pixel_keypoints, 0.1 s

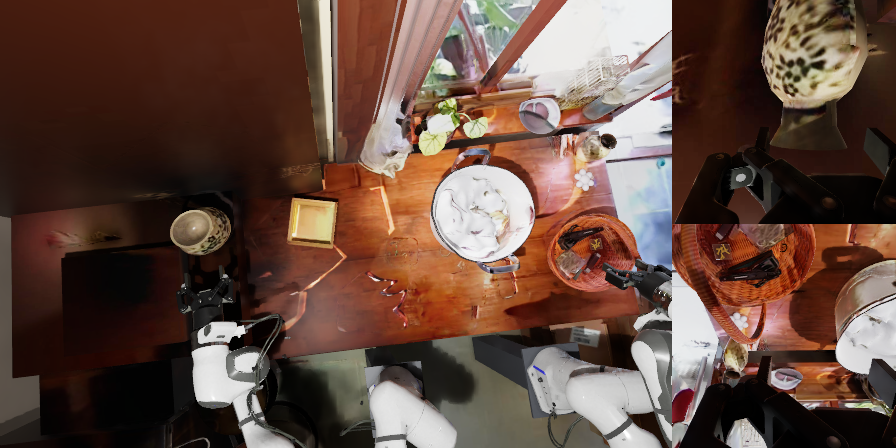R 776 110 1171, -9 -35 93, -99 11 -5, 89. L -353 124 1149, -21 -86 46, -98 22 -4, 88. Camera 1401, 0 -13 -99

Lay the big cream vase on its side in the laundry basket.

L368627503345569499384556498
